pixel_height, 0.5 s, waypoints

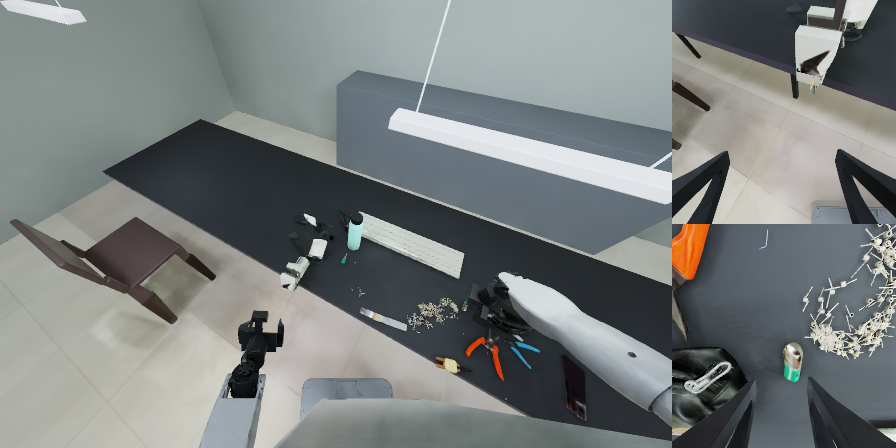R 539 860 249, 0 100 -1, -84 1 55, 41. L -237 780 170, -7 63 78, 99 13 -1, 89. Base. Camera 916, 0 80 60, 100 0 0

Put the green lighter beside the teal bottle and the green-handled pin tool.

R467303033501505500502 L266322136 B500500500
